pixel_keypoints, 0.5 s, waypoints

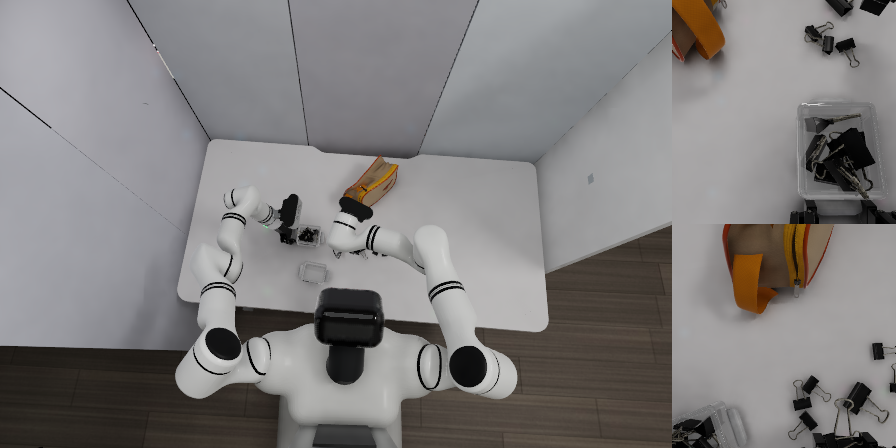R 38 77 1246, 6 21 98, 89 44 -15, 33. L -141 35 1317, 34 32 89, -12 95 -29, 39. Camera 1276, 0 -32 -95

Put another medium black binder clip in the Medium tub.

R505523502492526495497529505 L442499500458520504459511496
